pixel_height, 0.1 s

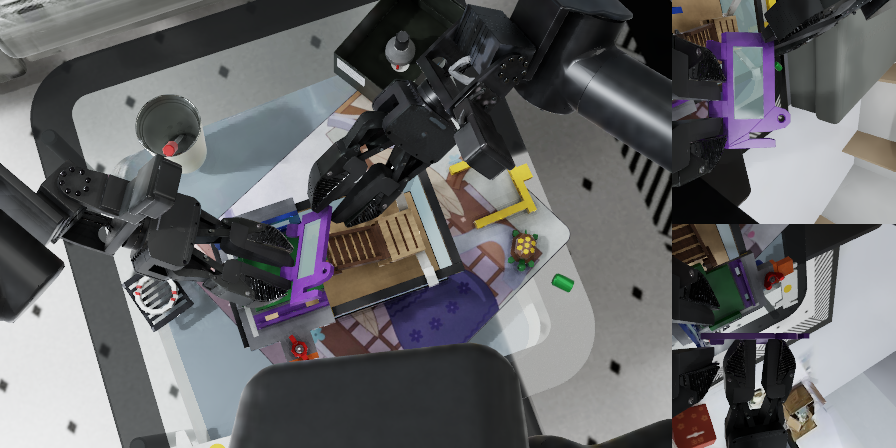R -5 908 216, -65 50 -57, -71 -65 25, 20. L -62 926 146, 86 46 -21, -10 -25 -96, 16. Camera 1174, 0 98 21, 100 0 0

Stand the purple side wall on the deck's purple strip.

R331208265500500500480 L280272248500500500484
